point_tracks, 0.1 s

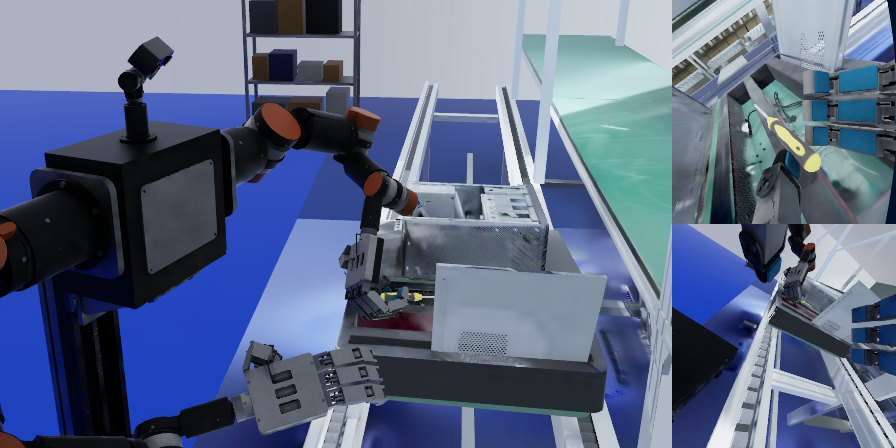R -51 268 1341, 2 31 95, -96 -26 11, 123, tips -101 -39 148, -152 -185 136, -124 -203 134, -94 -219 132. L 139 186 1832, 85 40 34, 4 60 -80, 14, tips -99 70 133, -89 99 125, -60 108 117, -32 119 107. Base. Head 26 43. Camera 935, 0 -94 -34
0: (303.2, 365.2, 1.228)
1: (346.2, 385.5, 1.334)
2: (269.2, 363.2, 1.349)
3: (-0.101, -0.039, 0.148)
4: (-0.152, -0.185, 0.136)
5: (-0.124, -0.203, 0.134)
6: (-0.094, -0.219, 0.132)
10: (351.8, 282.0, 1.791)
11: (394.1, 305.4, 1.819)
12: (392.7, 295.8, 1.846)
13: (-0.099, 0.070, 0.133)
14: (-0.089, 0.099, 0.125)
15: (-0.060, 0.108, 0.117)
16: (-0.032, 0.119, 0.107)
base: (0.000, 0.000, 0.000)
head: (0.450, 0.750)

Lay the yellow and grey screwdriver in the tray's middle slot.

0: (303.3, 365.4, 1.227)
1: (346.8, 385.7, 1.334)
2: (268.7, 363.1, 1.349)
3: (-0.101, -0.040, 0.148)
4: (-0.152, -0.185, 0.137)
5: (-0.123, -0.203, 0.134)
6: (-0.093, -0.219, 0.133)
10: (351.8, 281.9, 1.789)
11: (393.9, 305.7, 1.817)
12: (392.7, 296.2, 1.843)
13: (-0.100, 0.070, 0.133)
15: (-0.059, 0.108, 0.117)
head: (0.448, 0.747)
